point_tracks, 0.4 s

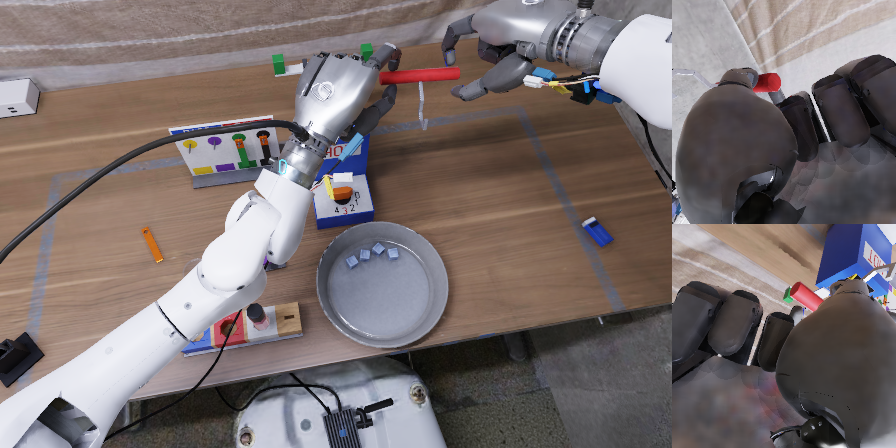R 167 -207 603, -43 28 86, 8 96 -27, 37, tips -13 -144 236, -10 -186 235, 4 -143 136, 26 -145 127, 36 -153 115. L 81 -208 614, 52 -38 77, -6 -91 -41, 16, tips -44 157 221, -45 180 223, -16 144 127, 5 147 123, 21 152 116. Camera 763, 0 -46 -89
0: (523.7, 16.9, 0.500)
1: (452.0, 58.7, 0.611)
2: (458.3, 94.2, 0.595)
3: (-0.013, -0.144, 0.236)
4: (-0.010, -0.186, 0.235)
5: (0.004, -0.143, 0.136)
6: (0.026, -0.145, 0.127)
7: (0.036, -0.153, 0.115)
10: (352.1, 89.9, 0.522)
11: (393.0, 64.8, 0.607)
12: (393.2, 91.1, 0.621)
13: (-0.044, 0.157, 0.221)
14: (-0.045, 0.180, 0.223)
15: (-0.016, 0.144, 0.127)
16: (0.005, 0.147, 0.123)
17: (0.021, 0.152, 0.116)

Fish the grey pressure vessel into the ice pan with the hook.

0: (459.1, -13.5, 0.494)
1: (422.9, 52.8, 0.613)
2: (444.2, 82.2, 0.589)
10: (381.8, 143.1, 0.541)
11: (399.3, 84.9, 0.608)
12: (399.3, 97.3, 0.623)
13: (-0.045, 0.157, 0.222)
14: (-0.045, 0.181, 0.223)
